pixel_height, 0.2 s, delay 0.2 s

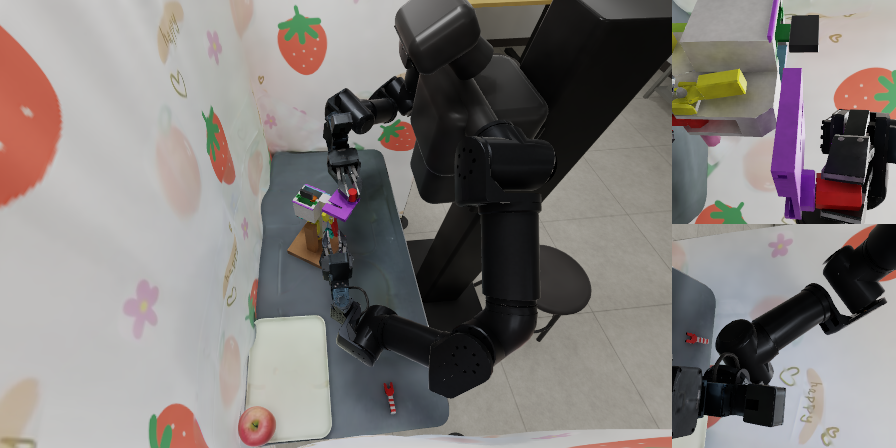R 42 639 533, 24 24 -94, -97 -1 -25, 22. L -7 755 469, -10 4 99, 100 0 10, 25. Camera 956, 0 83 56, 100 0 0

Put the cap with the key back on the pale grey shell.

R346193311500498500478 L334237201500500500499
